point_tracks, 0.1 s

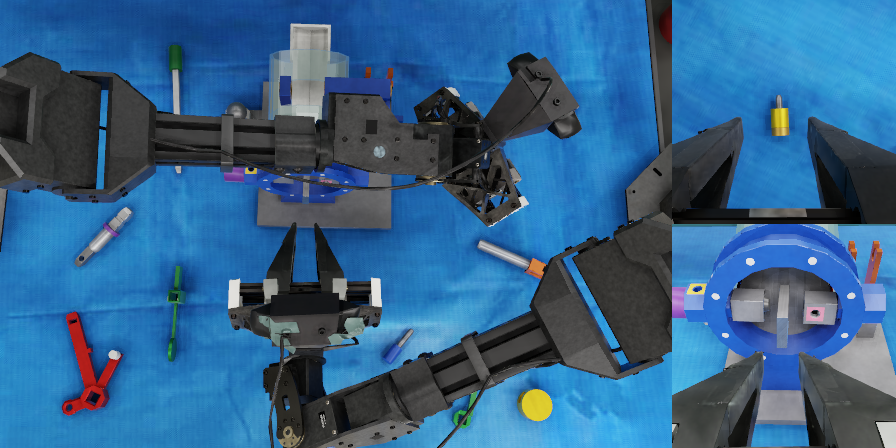R -33 11 701, -3 -89 46, 100 -1 4, 15. L 176 -76 770, 45 -6 89, 49 85 -19, 29. Camera 809, 2 -21 -98
0: (306.0, 344.0, 0.646)
1: (288.6, 234.2, 0.701)
2: (321.3, 233.8, 0.702)
10: (458.4, 155.1, 0.663)
11: (498.7, 176.4, 0.765)
12: (476.3, 141.3, 0.774)

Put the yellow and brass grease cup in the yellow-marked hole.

0: (306.3, 344.0, 0.646)
1: (289.1, 234.2, 0.700)
2: (321.1, 233.8, 0.702)
10: (454.6, 162.3, 0.676)
11: (491.0, 182.3, 0.781)
12: (469.9, 148.6, 0.789)
